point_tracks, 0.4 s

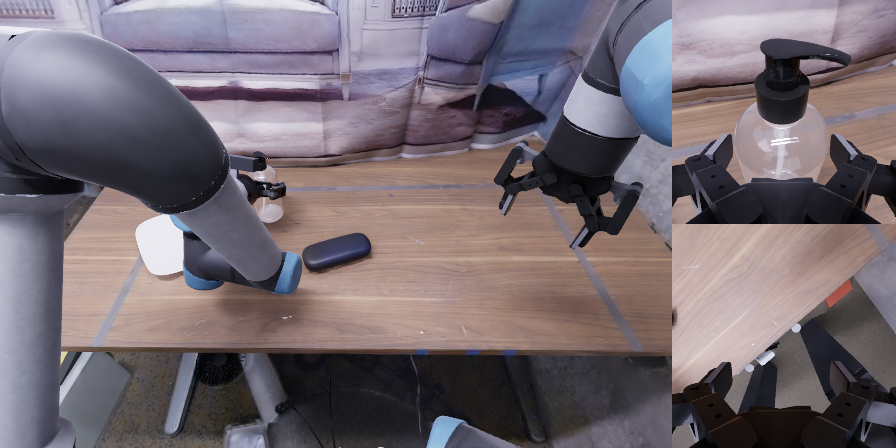R 274 1 471, 0 70 71, 74 48 -47, 85. L -176 -101 856, 24 -27 93, 96 18 -20, 85. Camera 656, -2 -69 -73
0: (585.1, 148.4, 0.385)
1: (502.1, 206.8, 0.496)
2: (581.5, 244.2, 0.447)
10: (240.0, 191.7, 0.744)
11: (284.3, 186.2, 0.846)
12: (244.6, 179.6, 0.866)

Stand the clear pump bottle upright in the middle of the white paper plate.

0: (585.0, 148.5, 0.385)
1: (502.0, 206.9, 0.496)
2: (581.4, 244.3, 0.447)
10: (241.1, 191.3, 0.749)
11: (277.4, 184.7, 0.854)
12: (252.9, 180.6, 0.867)
